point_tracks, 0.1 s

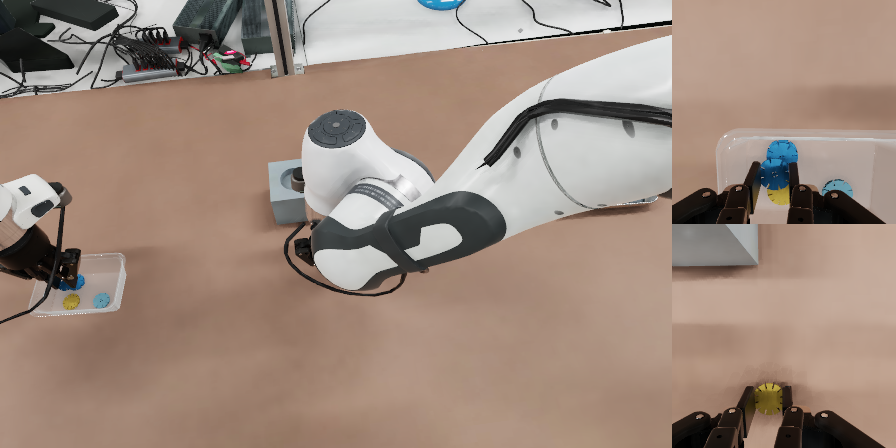R -2 75 864, -1 54 84, 99 -11 8, 28. L -484 100 861, 4 52 85, 100 -7 -1, 27. Camera 799, -4 -52 -85
0: (335.4, 230.4, 0.763)
1: (321.6, 267.7, 0.862)
2: (348.2, 264.6, 0.866)
10: (23.1, 247.6, 0.759)
11: (76.4, 279.2, 0.861)
12: (50.1, 281.0, 0.862)

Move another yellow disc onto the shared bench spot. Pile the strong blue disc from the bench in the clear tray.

0: (336.0, 229.1, 0.766)
1: (323.4, 265.3, 0.866)
2: (350.1, 262.1, 0.869)
10: (29.4, 242.2, 0.768)
11: (76.2, 274.7, 0.869)
12: (60.5, 275.4, 0.870)
